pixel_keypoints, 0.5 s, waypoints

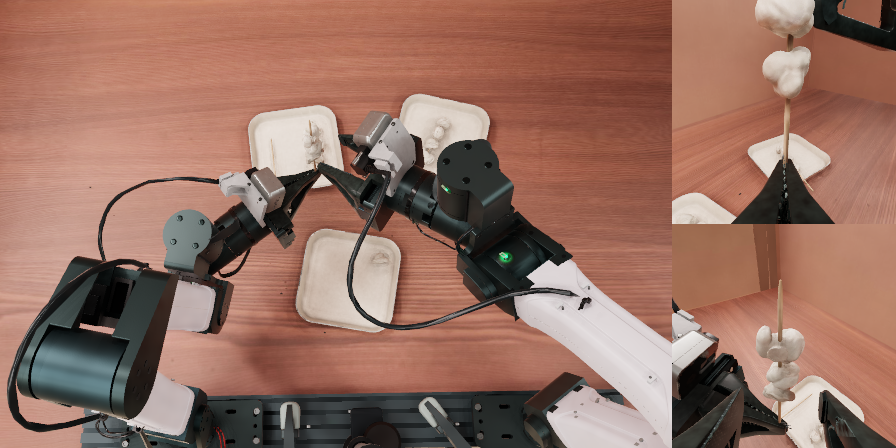R 2 -80 682, -81 -44 39, 55 -80 25, 44. L -32 -64 769, 80 -59 12, 59 76 -28, 1. Camera 894, -2 -31 -95

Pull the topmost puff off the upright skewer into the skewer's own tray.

R571440482466408477499342480 L404507501480436501473422499
